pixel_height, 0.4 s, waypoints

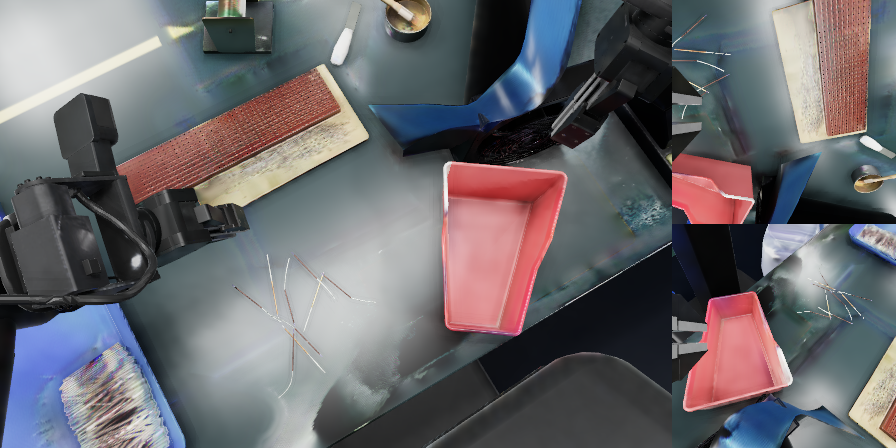R 239 577 261, -32 87 -36, 28 46 84, 9. L -115 636 176, 49 82 30, 80 -56 22, 14. Camera 836, 0 96 27, 100 0 0

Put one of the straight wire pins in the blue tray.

R530186198522516474499 L300235108444485532499
